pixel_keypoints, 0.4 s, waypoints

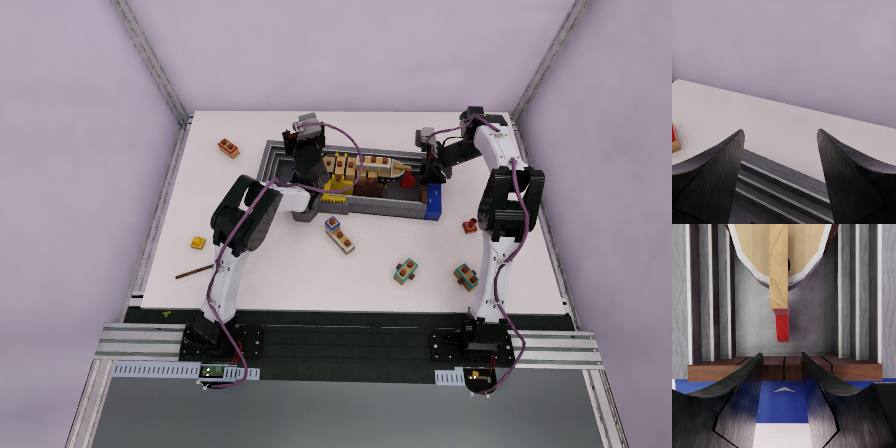R 249 -138 1048, -74 25 62, 11 -87 49, 30. L -107 -270 1022, -33 -89 31, 94 -30 14, 60. Camera 935, -2 -48 -88

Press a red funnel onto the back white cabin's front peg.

R629406492589441489589410498 L475411500475353499450362501
